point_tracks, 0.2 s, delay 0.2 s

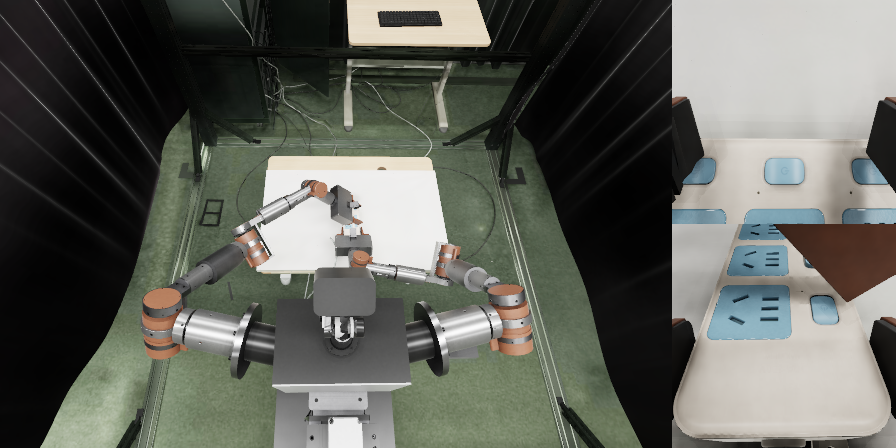R 67 31 1491, -1 -53 85, 100 -1 1, 71. L 93 -42 1504, 70 34 63, 2 87 -49, 72. Camera 1360, 2 -47 -88
0: (353.5, 248.0, 1.389)
1: (341.1, 231.4, 1.490)
2: (362.7, 231.2, 1.491)
10: (338.4, 203.5, 1.428)
11: (358.6, 223.6, 1.481)
12: (357.5, 205.0, 1.526)

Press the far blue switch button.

0: (353.3, 248.2, 1.390)
1: (340.8, 231.5, 1.491)
2: (362.7, 231.4, 1.492)
10: (336.5, 201.6, 1.411)
11: (357.0, 221.9, 1.465)
12: (355.9, 203.2, 1.510)
